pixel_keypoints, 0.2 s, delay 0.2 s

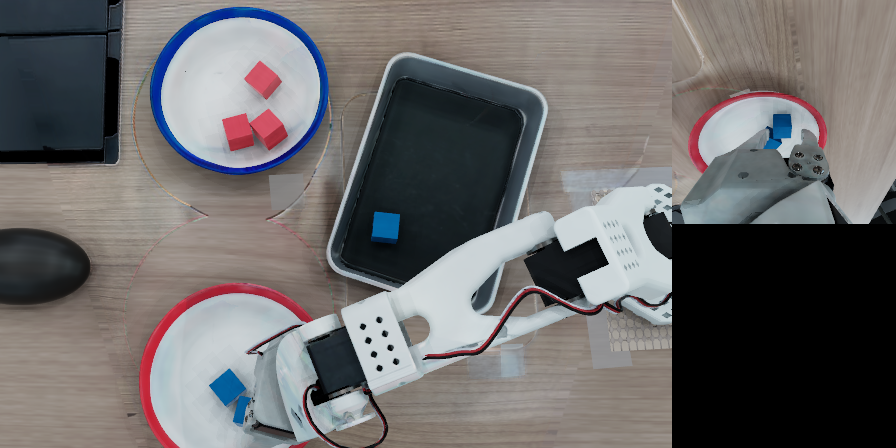R -58 138 612, -35 32 88, -20 89 -40, 31. Camera 666, 0 -21 -98

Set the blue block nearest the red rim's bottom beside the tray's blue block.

R465748525420755514412809529
